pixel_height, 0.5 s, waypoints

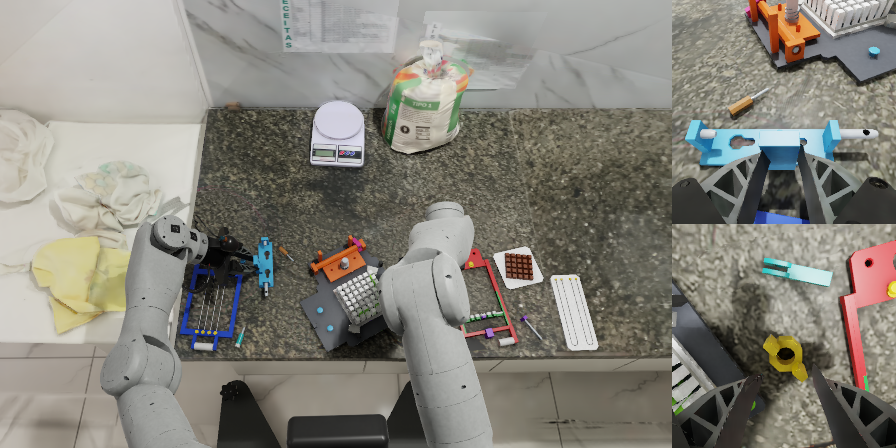R 237 1167 471, 0 100 0, 100 0 -5, 44. L -182 1192 519, 70 71 8, 10 1 -99, 24. Camera 1236, 2 88 47, 100 -2 0

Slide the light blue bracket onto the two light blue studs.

R424279068500500500501 L270276064499490501488
